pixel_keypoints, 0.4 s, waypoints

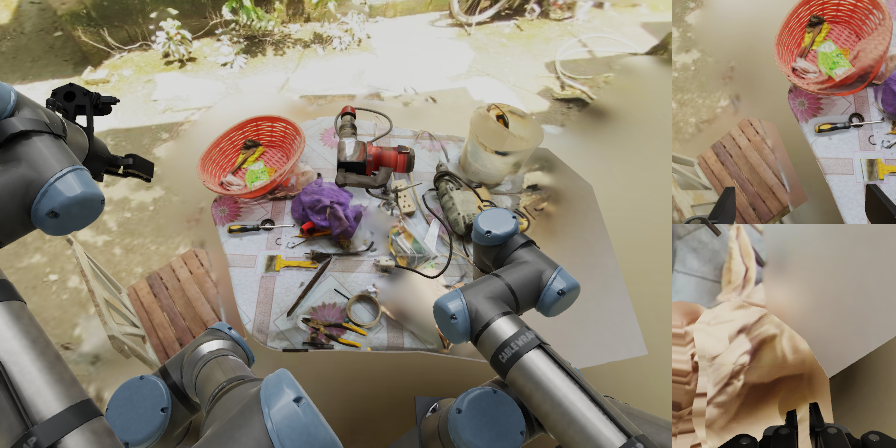R 354 211 884, 26 68 69, 80 25 -54, 11. L -394 -88 729, 1 14 99, 100 2 -1, 87. Camera 973, 1 -57 -82

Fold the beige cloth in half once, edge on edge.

R635549448650592437659591442
